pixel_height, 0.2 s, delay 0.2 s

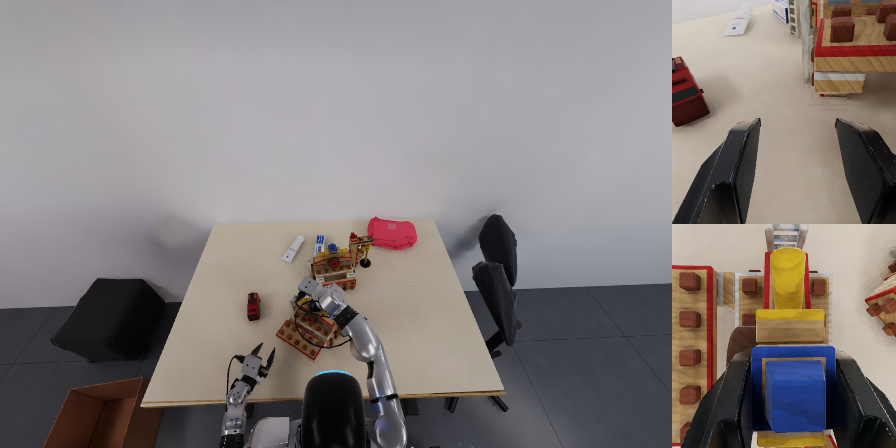R -72 837 429, -44 86 25, 50 0 87, 31. L -227 935 320, 31 17 93, 94 12 -33, 42. Camera 1004, 0 72 70, 100 -1 0

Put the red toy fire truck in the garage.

R312305168500499501469 L255337072504473505526
